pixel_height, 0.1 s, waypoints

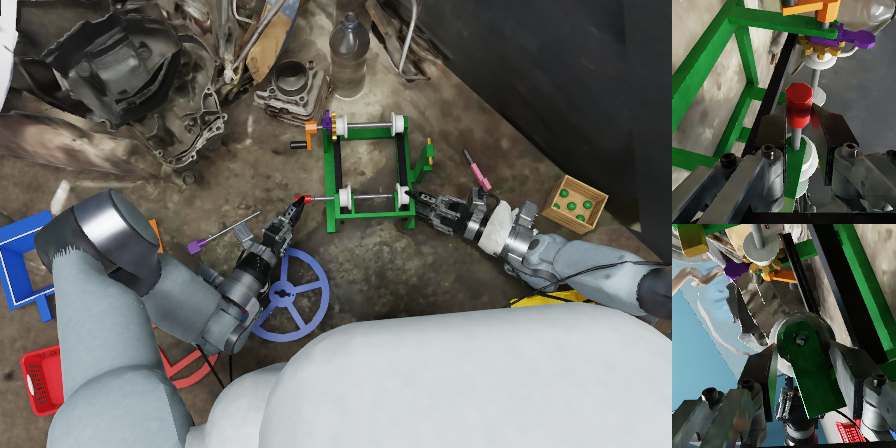R 148 1056 288, -89 13 44, 2 97 -26, 35. L -70 1055 278, 50 21 84, -2 -97 26, 16. Camera 1194, 0 98 22, 100 0 0

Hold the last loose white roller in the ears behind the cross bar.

R409198138500500501465 L305203140500500500484
